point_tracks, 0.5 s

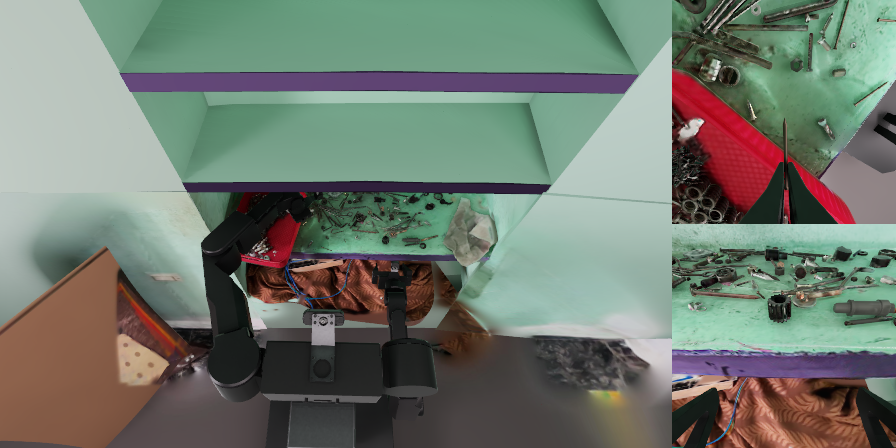R 207 162 1375, 1 -60 80, 100 1 -1, 99. L -128 -19 1386, 14 46 88, 50 73 -47, 3. Camera 1258, 0 -54 -84
0: (393.7, 289.7, 1.280)
1: (374.5, 266.1, 1.376)
2: (405.5, 266.3, 1.375)
10: (295.3, 203.3, 1.281)
11: (304.2, 221.3, 1.380)
12: (301.5, 217.0, 1.391)

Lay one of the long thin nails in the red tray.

0: (393.7, 289.7, 1.280)
1: (374.4, 266.1, 1.376)
2: (405.5, 266.3, 1.375)
10: (280.5, 200.4, 1.306)
11: (290.0, 216.9, 1.409)
12: (286.7, 213.9, 1.417)
